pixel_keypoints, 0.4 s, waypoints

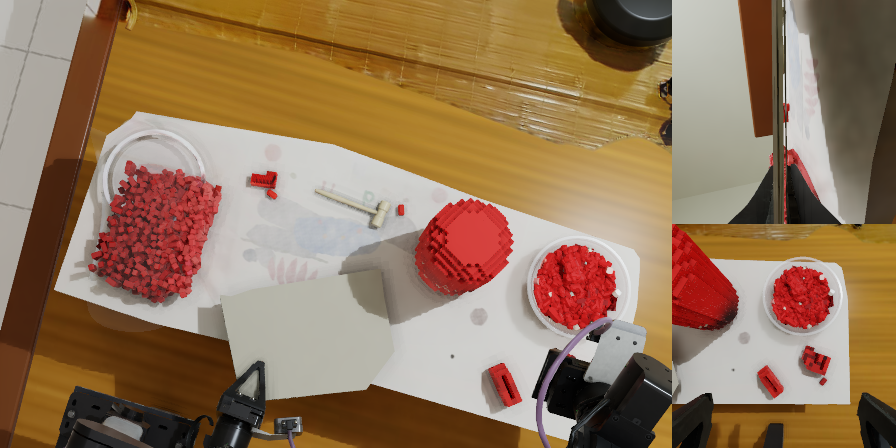R 319 180 1139, 13 -33 94, 96 27 -4, 79. L -120 225 1380, 33 -86 39, -11 38 92, 3. Camera 1479, 0 -16 -99

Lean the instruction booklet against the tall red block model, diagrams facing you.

R762785500709694500788728500 L417806430454722458455711464
